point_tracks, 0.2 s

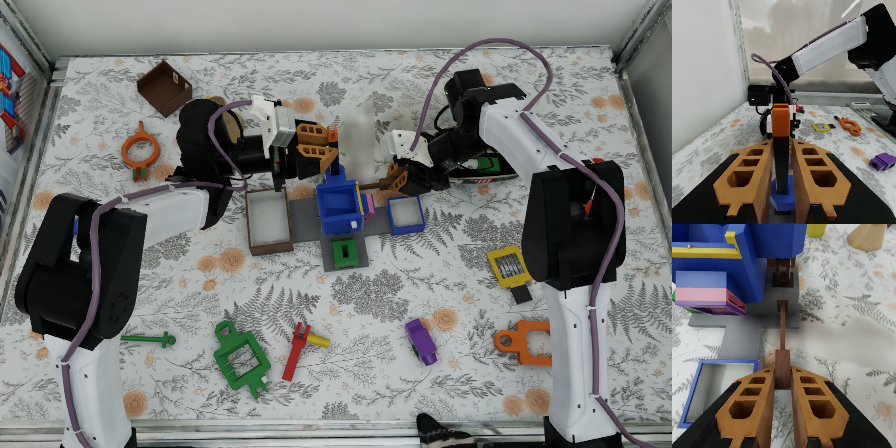R 103 -73 925, -71 39 59, -16 -90 41, 12. L -10 -116 792, 99 -12 6, 13 90 -42, 14. Camera 845, -1 -42 -91
0: (452.3, 149.7, 0.854)
1: (396.8, 190.5, 0.918)
2: (393.0, 174.4, 0.931)
10: (248.6, 155.2, 0.785)
11: (330.5, 155.8, 0.785)
12: (327.6, 136.8, 0.799)

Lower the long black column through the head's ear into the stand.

0: (452.0, 149.9, 0.853)
1: (396.5, 188.7, 0.920)
2: (394.1, 178.8, 0.928)
10: (250.0, 156.7, 0.789)
11: (331.4, 156.8, 0.789)
12: (328.6, 138.9, 0.803)
